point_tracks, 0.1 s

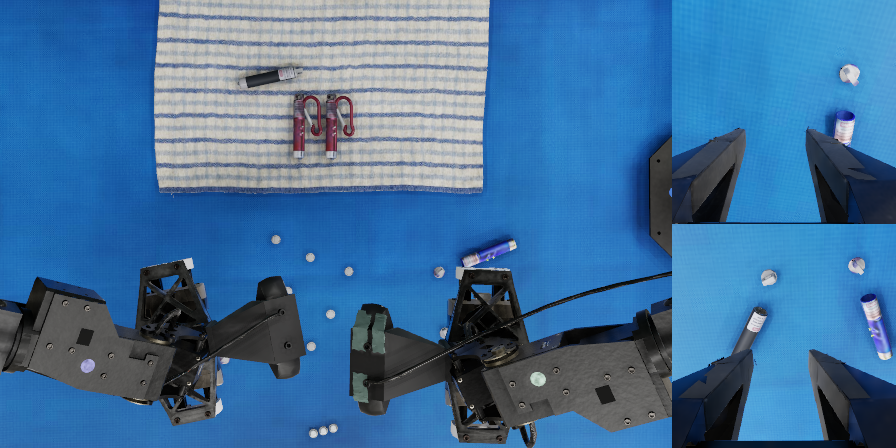R 131 114 757, 1 -1 100, 3 -100 -1, 29. L -150 110 808, -1 -1 100, 20 98 1, 32. Camera 860, 1 0 -100
0: (492.4, 363.4, 0.637)
1: (467.7, 364.2, 0.758)
2: (469.3, 315.0, 0.757)
10: (170.7, 347.8, 0.688)
11: (199.3, 352.5, 0.808)
12: (189.4, 304.6, 0.808)

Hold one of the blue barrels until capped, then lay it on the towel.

0: (492.4, 363.5, 0.637)
1: (467.7, 364.4, 0.757)
2: (469.3, 315.0, 0.757)
10: (155.9, 382.4, 0.696)
11: (184.6, 381.1, 0.816)
12: (176.0, 333.3, 0.815)
